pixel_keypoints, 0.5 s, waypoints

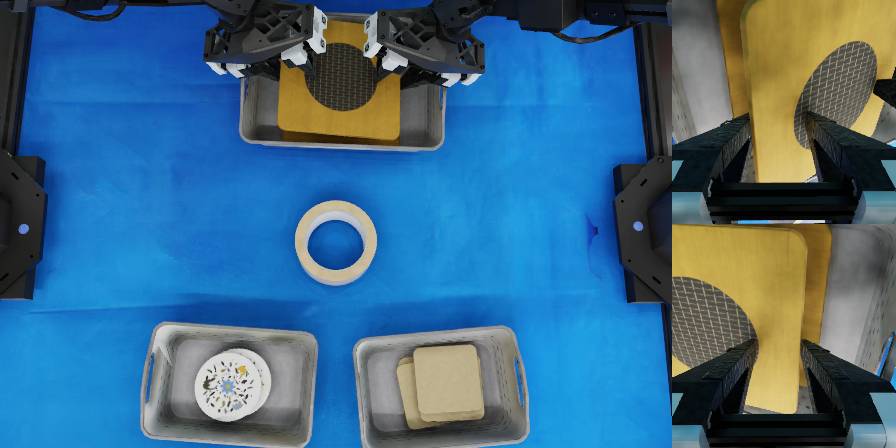R 75 -195 789, -43 19 88, 90 14 41, 34. L -51 -201 779, 45 22 87, 89 -6 -45, 35. Camera 786, 1 -21 -98

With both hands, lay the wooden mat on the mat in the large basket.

R606213486533268486565282486 L407200499477263500445274498
